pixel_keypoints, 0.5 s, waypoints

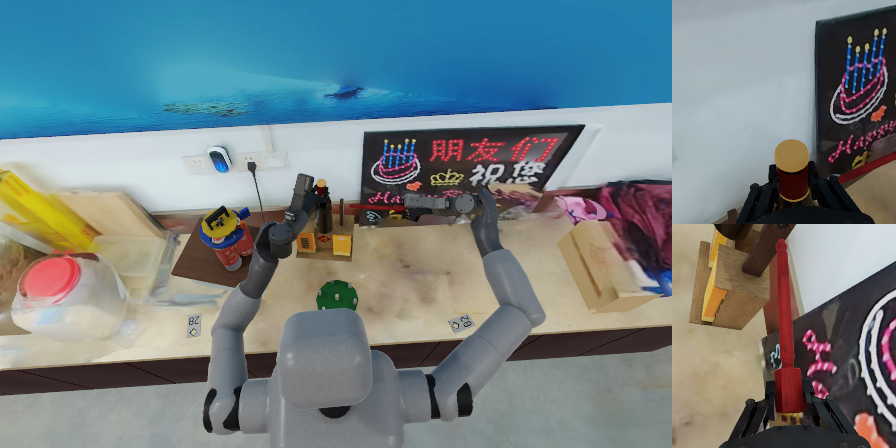R 226 -53 1196, -67 0 74, 6 -100 6, 24. L -46 -110 1077, 40 -62 68, 91 33 -24, 26. Camera 1249, -2 -55 -83

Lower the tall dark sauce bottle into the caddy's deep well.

R594475500564482501565473500 L473469525487434528482433521
